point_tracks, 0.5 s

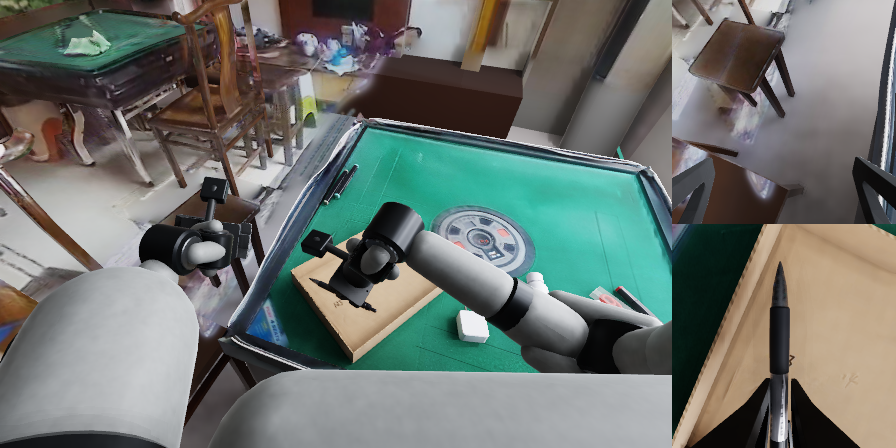R 13 131 638, -29 53 80, 50 -63 60, 13. L -239 20 686, -12 -7 99, 98 14 13, 89. Base. Camera 605, -1 -70 -72
0: (364.9, 265.0, 0.543)
1: (338.4, 298.6, 0.629)
2: (346.7, 285.9, 0.648)
10: (204.4, 240.7, 0.567)
11: (247.3, 237.0, 0.693)
12: (192.9, 230.0, 0.679)
base: (0.000, 0.000, 0.000)

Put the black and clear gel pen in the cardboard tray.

0: (362.4, 271.4, 0.559)
1: (337.6, 300.6, 0.648)
2: (342.7, 293.0, 0.660)
10: (204.5, 240.7, 0.567)
11: (247.3, 237.0, 0.692)
12: (193.0, 230.0, 0.679)
base: (0.000, 0.000, -0.001)
